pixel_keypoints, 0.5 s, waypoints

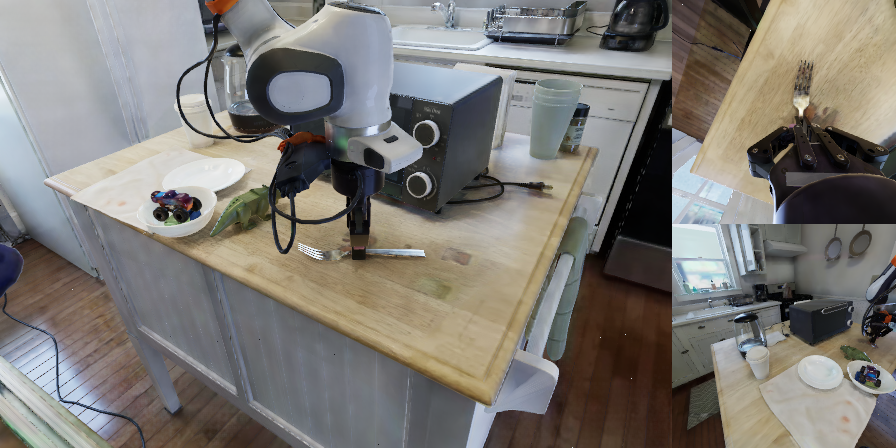R 35 41 662, 3 84 55, 2 -55 84, 10. Camera 412, -4 -83 -55

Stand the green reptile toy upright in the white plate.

R523436501524551489524523513
